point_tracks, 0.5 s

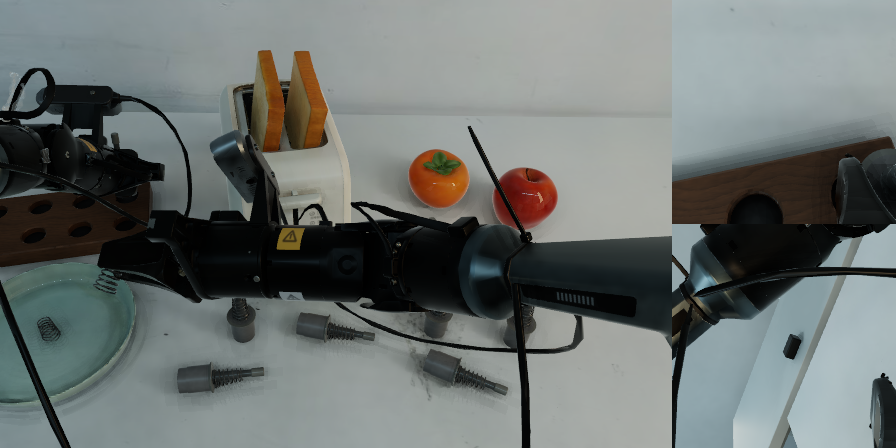R -172 27 453, -98 0 21, 19 40 90, 14. L -274 -62 715, -2 0 100, 100 2 2, 26. Camera 507, 2 -73 -68
0: (265.1, 259.8, 0.428)
1: (112.3, 250.3, 0.438)
2: (134.8, 264.8, 0.469)
10: (80.1, 165.6, 0.595)
11: (139.6, 175.8, 0.715)
12: (103.6, 175.0, 0.715)

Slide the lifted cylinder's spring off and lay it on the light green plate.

0: (265.1, 259.9, 0.428)
1: (113.7, 251.3, 0.440)
2: (133.5, 264.0, 0.467)
10: (81.6, 172.8, 0.606)
11: (129.6, 180.9, 0.726)
12: (114.1, 180.6, 0.726)
